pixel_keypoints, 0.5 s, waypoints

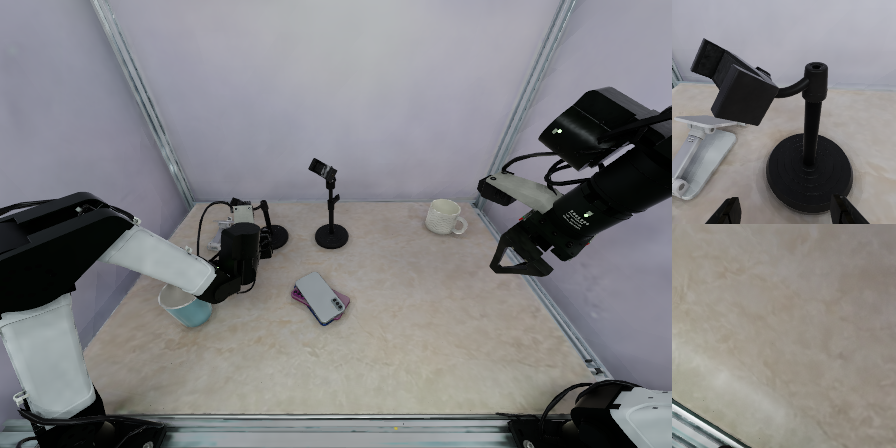R 285 45 397, -19 55 81, 81 -37 45, 91. L -229 27 696, -17 -41 89, 99 -10 14, 51. Camera 575, 0 -77 -64

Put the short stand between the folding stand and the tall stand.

R754474500658567497695521503 L413550498433513499404519496
